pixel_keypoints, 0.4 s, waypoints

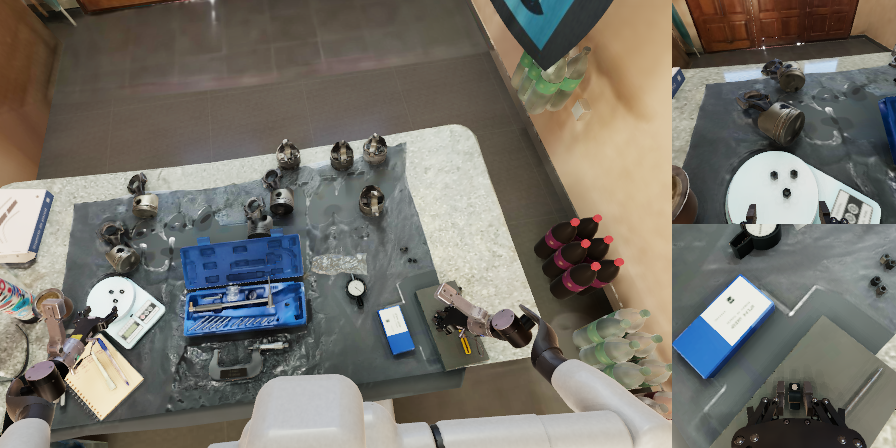R 299 269 1213, -46 8 88, 56 -74 36, 20. L -671 248 1194, 1 -47 88, 100 -1 -1, 70. Camera 1264, -2 -45 -89

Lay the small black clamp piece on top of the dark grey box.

R636646487598656482612621494 L243675500283629500250630500
